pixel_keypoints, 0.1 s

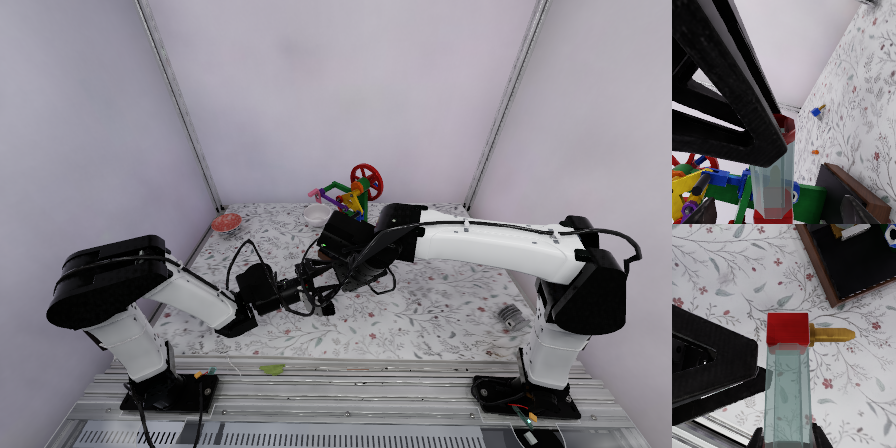R 35 127 574, -18 41 89, 91 -28 31, 24. L -2 130 605, 92 -26 30, 13 91 40, 68. Camera 666, -2 -77 -64

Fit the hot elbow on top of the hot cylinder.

R529560500511581507518578494 L458598504505594509501548504
